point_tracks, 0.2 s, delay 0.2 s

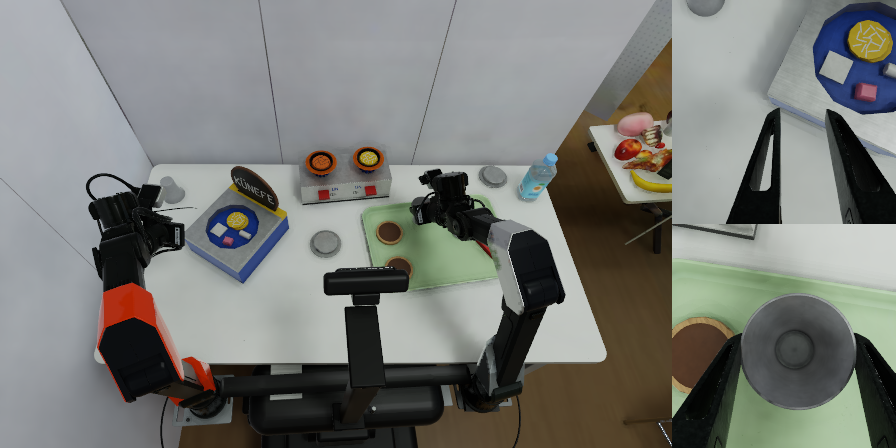R 232 -43 1053, -22 -18 96, 96 -24 17, 61. L -362 8 887, 7 -22 97, 99 10 -5, 26. Camera 955, 1 -53 -85
0: (445.8, 215.3, 0.938)
1: (409.7, 211.4, 1.046)
2: (437.7, 204.3, 1.060)
10: (144.0, 241.7, 0.770)
11: (183.2, 228.6, 0.885)
12: (163.3, 226.6, 0.888)

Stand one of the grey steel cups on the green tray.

0: (448.2, 213.7, 0.956)
1: (416.5, 208.9, 1.067)
2: (438.9, 204.1, 1.076)
10: (144.1, 241.7, 0.770)
11: (183.6, 228.6, 0.885)
12: (163.2, 226.5, 0.888)
